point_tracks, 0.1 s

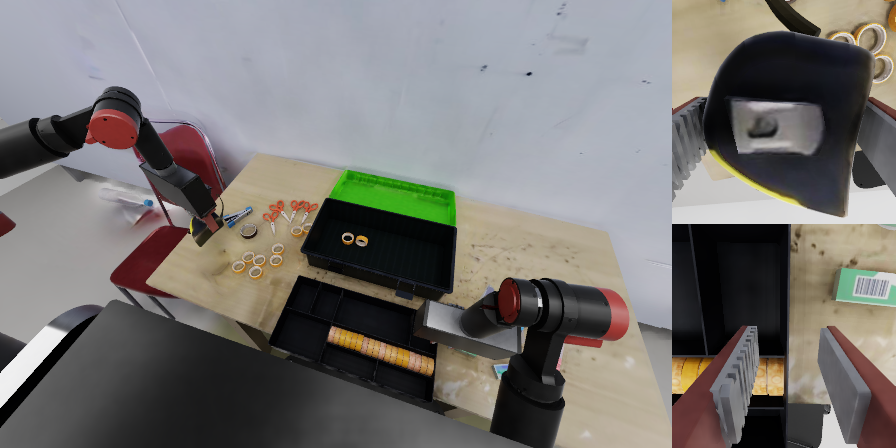R 215 235 547, 6 51 86, 95 23 -20, 29. L -323 -8 661, 7 62 78, 83 39 -38, 63. Base. Head 18 52. Camera 660, -1 -62 -78
0: (463.0, 329.8, 0.445)
1: (430.4, 336.7, 0.552)
2: (455.4, 344.3, 0.542)
10: (177.7, 184.3, 0.567)
11: (214.7, 227.5, 0.645)
12: (192.5, 214.1, 0.677)
base: (0.000, 0.000, 0.000)
head: (0.314, 0.908)

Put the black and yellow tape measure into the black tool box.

0: (463.0, 329.9, 0.445)
1: (430.5, 336.7, 0.552)
2: (455.3, 344.2, 0.542)
10: (198.3, 180.2, 0.589)
11: (228.6, 218.1, 0.675)
12: (215.7, 213.5, 0.690)
head: (0.314, 0.906)
